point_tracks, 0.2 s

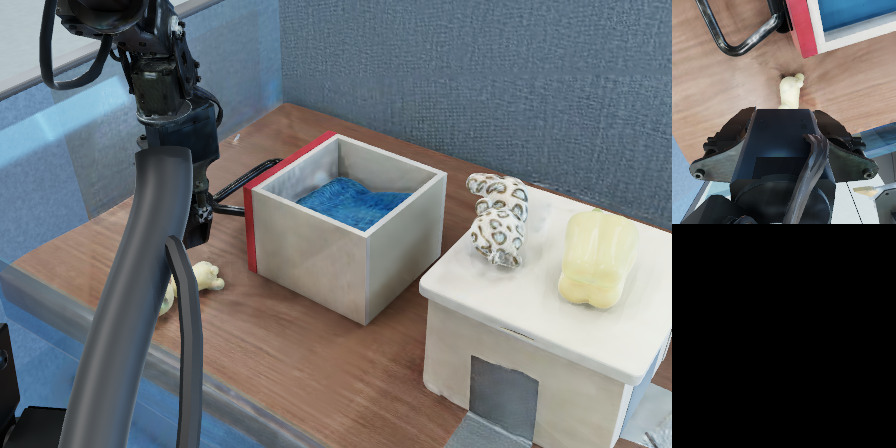R -125 -3 660, 2 82 57, 59 45 -67, 49. Camera 449, 0 -81 -58
0: (156.5, 80.2, 0.592)
1: (157.9, 200.9, 0.683)
2: (198.9, 240.2, 0.637)

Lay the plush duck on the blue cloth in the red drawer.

0: (160.4, 91.5, 0.591)
1: (160.7, 209.9, 0.683)
2: (200.5, 251.9, 0.635)
